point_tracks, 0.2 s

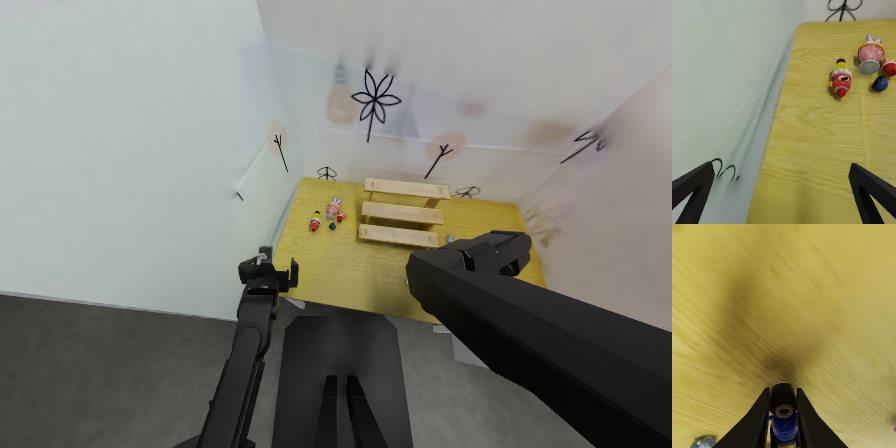R 432 176 636, -12 47 88, -82 45 -35, 20. L -179 107 546, -10 -43 89, 99 6 14, 99. Base. Camera 676, 0 -50 -86
0: (494.0, 266.3, 0.531)
1: (467.1, 272.7, 0.643)
2: (460.3, 279.2, 0.629)
10: (264.6, 292.0, 0.439)
11: (295.2, 261.3, 0.555)
12: (252.8, 260.2, 0.538)
base: (0.000, 0.000, 0.000)

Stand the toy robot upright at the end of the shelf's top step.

0: (495.5, 262.7, 0.535)
1: (466.6, 270.0, 0.646)
2: (463.0, 274.6, 0.636)
10: (264.5, 292.0, 0.439)
11: (295.2, 261.3, 0.555)
12: (252.8, 260.1, 0.538)
